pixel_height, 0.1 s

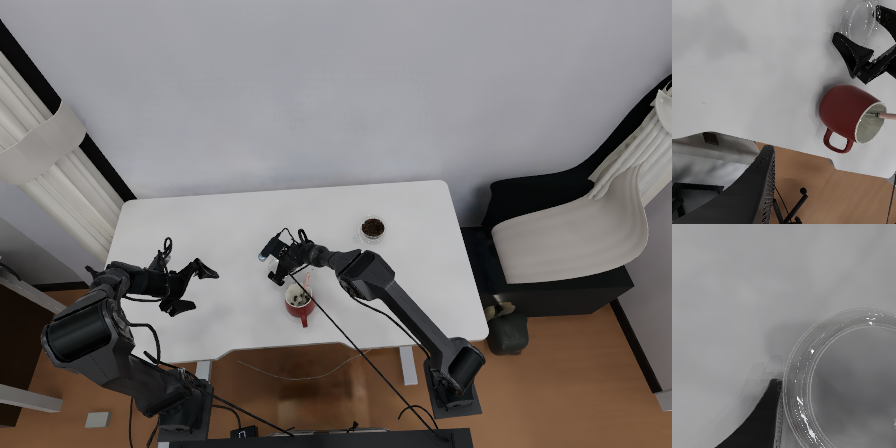R -198 1122 559, -41 88 23, 50 1 86, 91. L -363 917 395, 51 82 26, 62 -56 55, 99. Camera 1139, -2 84 54, 100 2 0

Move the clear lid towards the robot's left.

R281267016501500501494 L202289222500500500501
